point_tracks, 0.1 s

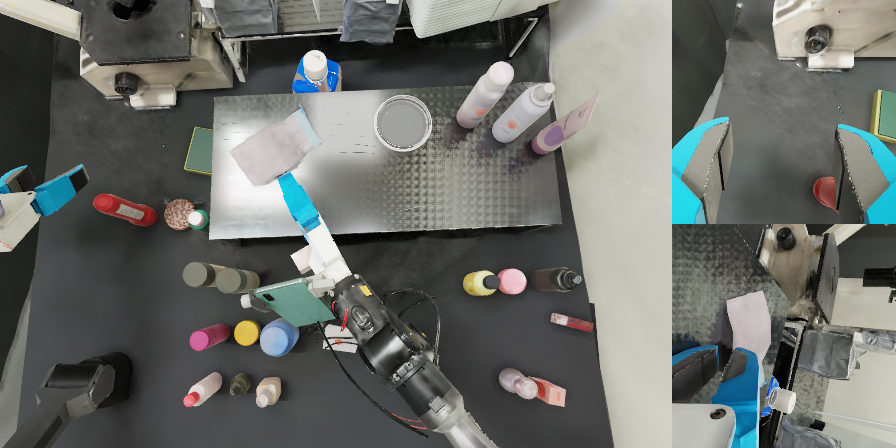R -79 -67 691, -48 -69 54, -24 -49 -84, 15. L -478 -87 703, -6 -59 80, 100 -9 1, 79. Camera 855, -1 -15 -99
0: (322.0, 234.3, 0.626)
1: (292.2, 189.7, 0.705)
2: (285.2, 177.7, 0.676)
10: (15.3, 213.4, 0.606)
11: (84.5, 170.6, 0.703)
12: (26.0, 175.7, 0.702)

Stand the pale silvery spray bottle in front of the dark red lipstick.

0: (322.1, 236.2, 0.618)
1: (291.5, 189.7, 0.695)
2: (284.5, 177.8, 0.665)
10: (15.2, 213.4, 0.606)
11: (84.5, 170.6, 0.703)
12: (25.9, 175.7, 0.702)
